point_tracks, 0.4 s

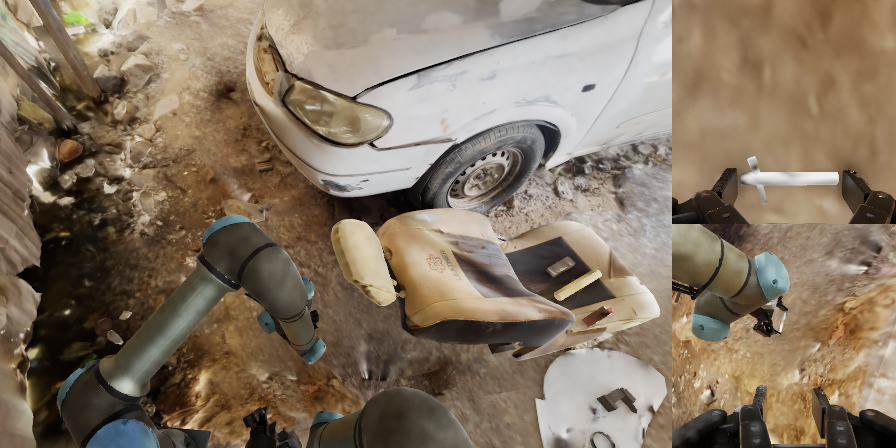R -163 468 863, -8 -5 100, 48 88 8, 40. L -143 407 1366, -12 66 74, -91 23 -34, 84. Camera 1171, 0 -63 -78
0: (261.5, 453.1, 0.743)
1: (261.9, 408.7, 0.860)
2: (274.1, 429.4, 0.865)
10: (299.6, 316.2, 1.277)
11: (285.1, 335.5, 1.348)
12: (311.1, 326.5, 1.384)

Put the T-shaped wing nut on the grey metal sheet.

0: (261.5, 453.0, 0.743)
1: (261.8, 408.6, 0.860)
2: (274.1, 429.5, 0.865)
10: (299.6, 315.7, 1.274)
11: (285.1, 335.1, 1.345)
12: (311.0, 326.1, 1.381)
